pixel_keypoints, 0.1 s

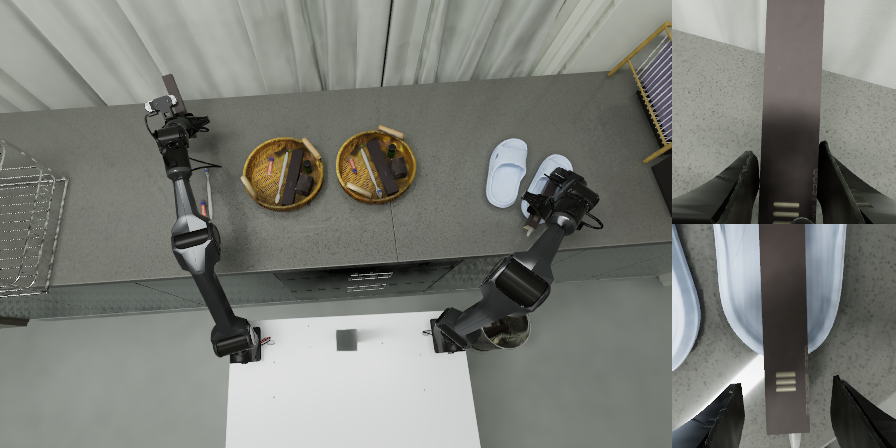R 557 -25 985, 18 14 97, 81 54 -22, 43. L -443 -300 1063, -23 -46 86, 94 -33 7, 27. Camera 1017, -3 -33 -94

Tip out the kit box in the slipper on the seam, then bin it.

R721471521691473520716494518 L344362500356345499343350500
